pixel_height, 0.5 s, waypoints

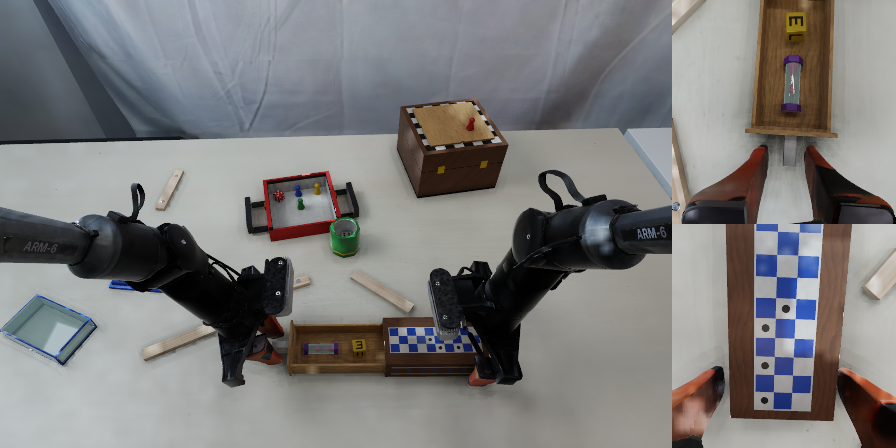R 169 564 294, -18 98 0, 0 0 100, 89. L -102 568 299, 43 90 0, 1 0 -100, 29. Camera 592, -2 73 68, 100 3 0

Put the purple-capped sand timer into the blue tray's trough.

R482322083500499500501 L303322084500501500546
